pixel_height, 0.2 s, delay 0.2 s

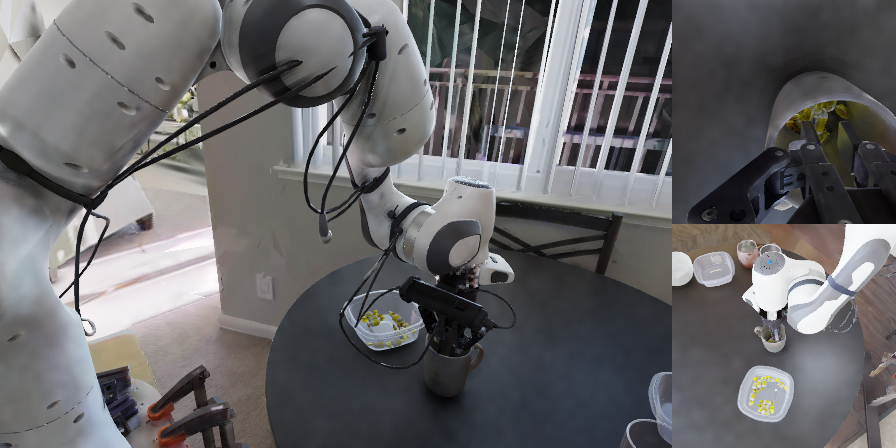R 224 573 675, 2 100 0, -75 1 67, 21. Camera 660, 1 42 91, 100 -2 0

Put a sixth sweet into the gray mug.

R438314155499492501502
